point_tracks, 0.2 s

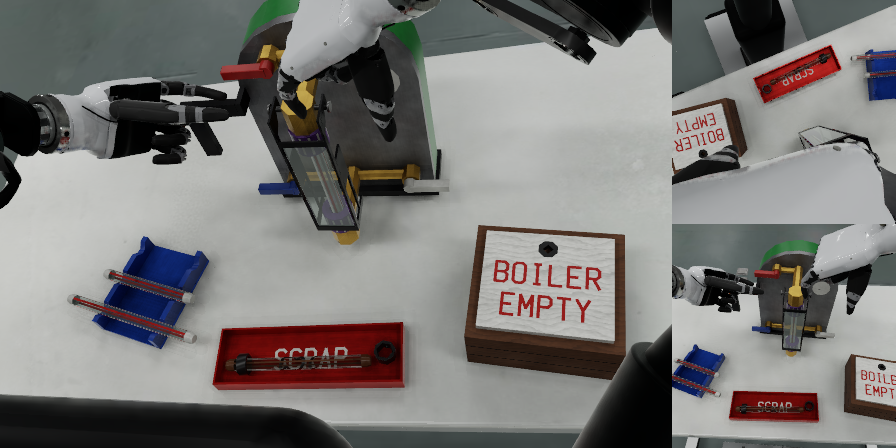R 7 -91 580, 4 76 65, -87 -29 39, 72, tips -43 106 192, -39 194 202, -49 122 152, -69 128 142, -89 134 133. L -123 -125 682, 98 -19 8, -15 -39 91, 84, tips 35 73 197, 38 185 207, 44 111 154, 66 116 149, 87 119 142. Camera 714, -22 -54 -81
0: (338.5, -11.6, 0.502)
1: (390.3, 134.5, 0.562)
2: (299.5, 110.5, 0.598)
3: (-0.043, 0.106, 0.192)
4: (-0.039, 0.194, 0.202)
5: (-0.049, 0.122, 0.152)
6: (-0.069, 0.128, 0.142)
7: (-0.089, 0.134, 0.133)
10: (103.0, 125.2, 0.672)
11: (218.9, 94.5, 0.729)
12: (217.6, 117.1, 0.634)
13: (0.035, 0.073, 0.197)
14: (0.038, 0.185, 0.207)
15: (0.044, 0.111, 0.154)
16: (0.066, 0.116, 0.149)
17: (0.087, 0.119, 0.142)

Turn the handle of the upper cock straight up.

0: (357.1, -9.0, 0.501)
1: (405.5, 141.3, 0.557)
2: (310.5, 111.8, 0.598)
5: (-0.049, 0.122, 0.151)
10: (103.5, 125.6, 0.672)
11: (219.5, 94.4, 0.732)
12: (218.0, 118.5, 0.632)
